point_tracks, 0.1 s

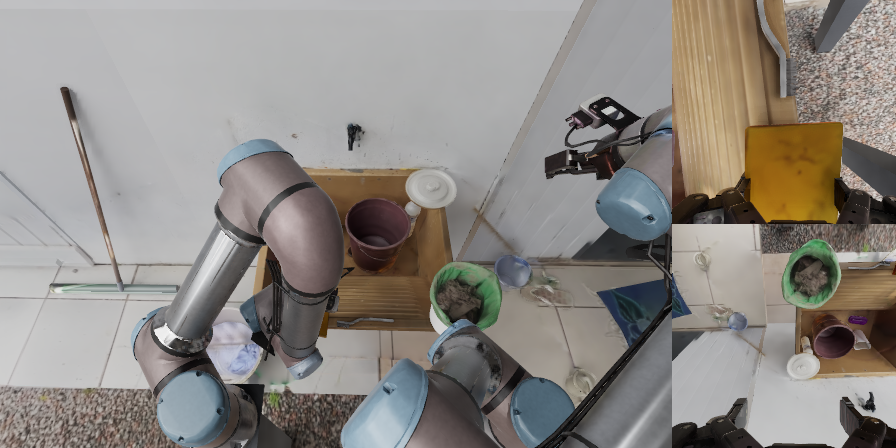R 433 -93 727, 0 8 100, -100 -5 1, 88. L -79 285 1179, 1 54 84, -17 83 -53, 73. Camera 1856, -1 -54 -84
0: (618.5, 156.7, 0.607)
1: (601.8, 174.4, 0.726)
2: (542.8, 171.8, 0.727)
10: (306.4, 305.0, 1.078)
11: (306.1, 335.3, 1.154)
12: (312.5, 305.2, 1.204)

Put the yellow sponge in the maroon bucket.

10: (305.9, 298.1, 1.046)
11: (307.1, 323.0, 1.132)
12: (310.9, 305.3, 1.161)
